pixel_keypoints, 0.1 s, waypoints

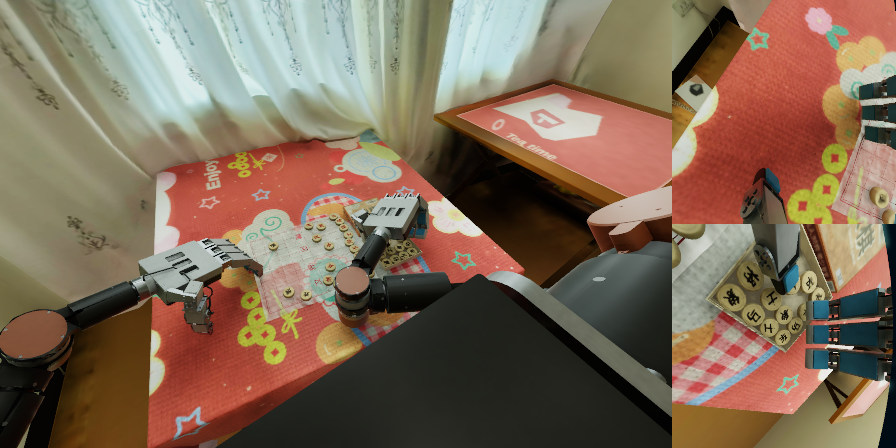R 164 39 777, 32 71 62, -84 52 -16, 22, tips -99 -67 135, -93 -102 130, -67 -118 126, -41 -133 122. L -277 189 629, -18 79 59, 10 -58 81, 145, tips -104 36 147, -159 208 125, -127 221 126, -95 234 127. Base. Head -32 46. Camera 613, 0 -70 -71

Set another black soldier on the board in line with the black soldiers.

R548474495563515501548528499t500499499i500500500m500500500r500500500 L376569498394584495364669504t499500500i501498501m500500500r500500500 B500500501 E501499
